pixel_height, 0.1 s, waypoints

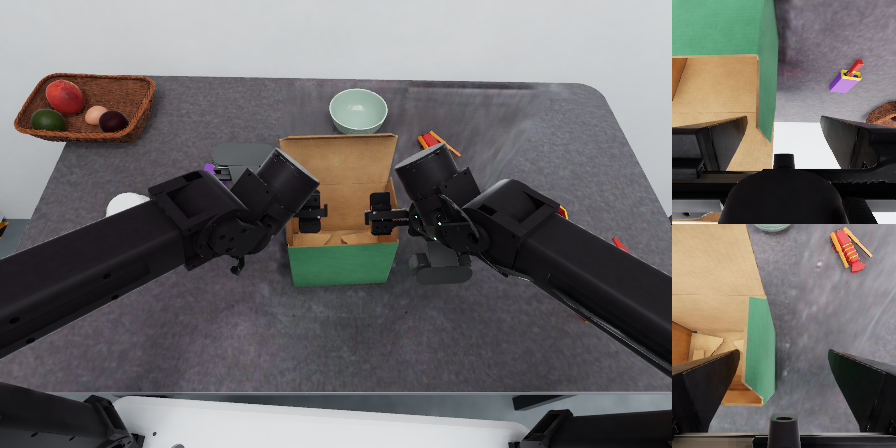R 133 519 355, -7 77 63, 100 1 9, 79. L -87 513 345, 0 75 66, -100 2 -2, 80. Camera 717, 2 85 53, 100 -3 0

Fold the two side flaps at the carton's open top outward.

R437207192502499500501 L245211196500504501501
